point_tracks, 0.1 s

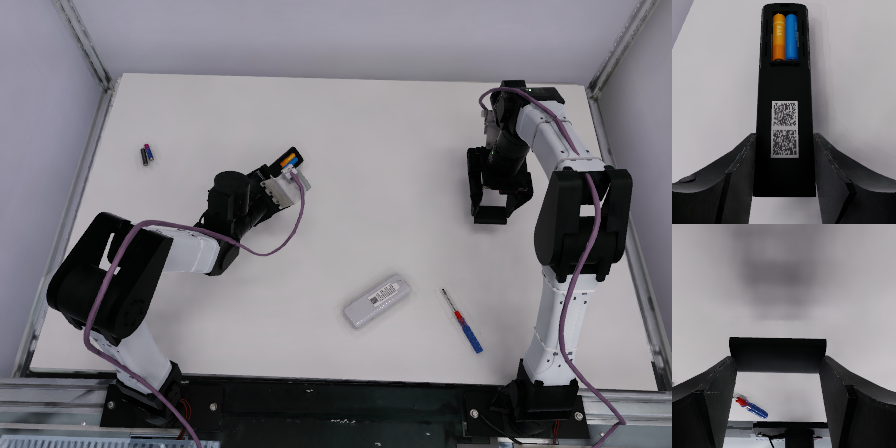R 300 -32 1025, -3 51 86, 100 5 0, 62. L -146 -76 1056, 36 -54 76, 57 78 28, 40. Camera 945, 0 -49 -87
0: (510.3, 170.9, 0.921)
1: (470.0, 206.5, 1.025)
2: (512.0, 208.7, 1.025)
10: (232.2, 217.9, 0.964)
11: (271.9, 198.0, 1.064)
12: (253.7, 174.0, 1.047)

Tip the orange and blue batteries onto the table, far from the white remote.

0: (510.3, 170.9, 0.921)
1: (472.7, 206.6, 1.025)
2: (509.3, 208.5, 1.025)
10: (218.0, 205.7, 0.938)
11: (251.9, 172.9, 1.030)
12: (236.4, 156.1, 1.010)
